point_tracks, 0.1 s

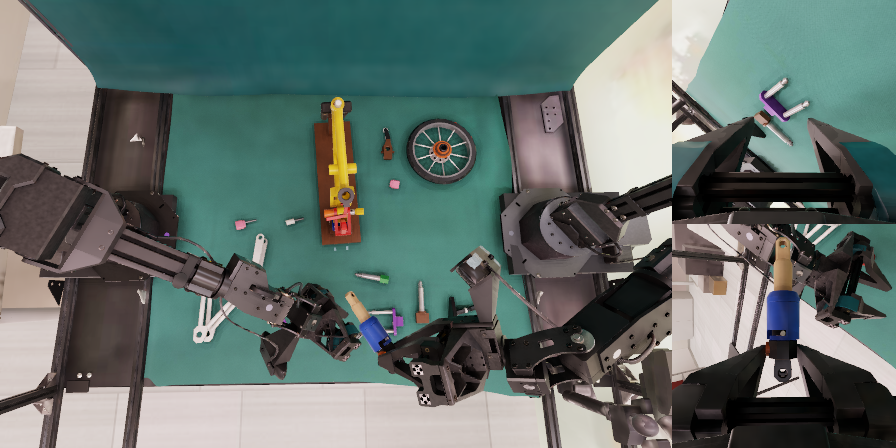R 73 173 450, -81 22 55, 55 -9 83, 25. L 28 203 687, 56 36 74, -51 -55 66, 47. Camera 793, 2 -22 -97
0: (488.0, 355.6, 0.384)
1: (384.2, 363.5, 0.431)
2: (398.4, 349.3, 0.469)
10: (312.9, 315.5, 0.598)
11: (341.1, 313.4, 0.709)
12: (359.1, 338.5, 0.665)

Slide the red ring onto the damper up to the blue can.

0: (488.1, 355.8, 0.383)
1: (388.4, 359.3, 0.441)
2: (394.7, 353.1, 0.458)
10: (310.6, 310.7, 0.597)
11: (330.7, 306.8, 0.715)
12: (352.4, 329.1, 0.678)
